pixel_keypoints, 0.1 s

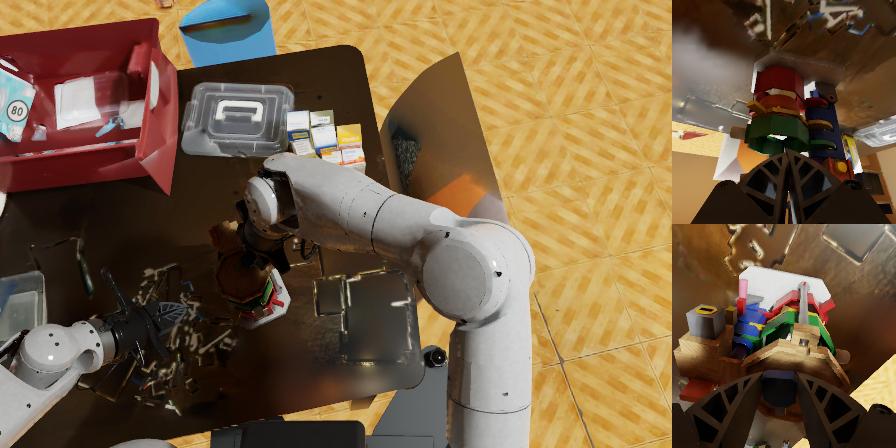R -158 61 1001, -30 43 85, 57 80 -20, 25. L -284 159 998, 55 -16 82, -65 -70 29, 3. Camera 1194, -1 -38 -92

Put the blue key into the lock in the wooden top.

R426511497411545495417559500 L292659500343620501352637499
